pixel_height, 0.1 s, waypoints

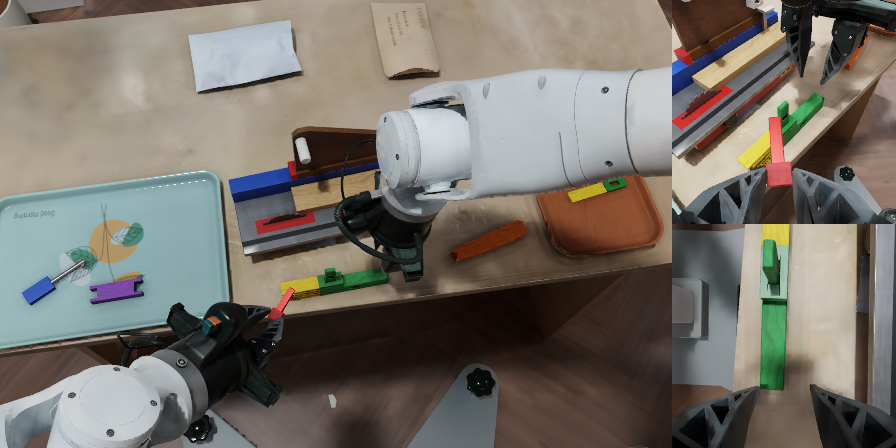R 69 758 322, -14 99 -5, -22 2 97, 29. L -79 691 208, 48 64 59, 78 -1 -62, 14. Camera 824, 0 90 43, 100 0 0

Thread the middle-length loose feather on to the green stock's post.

R432238066499503501501 L269321133500499501486
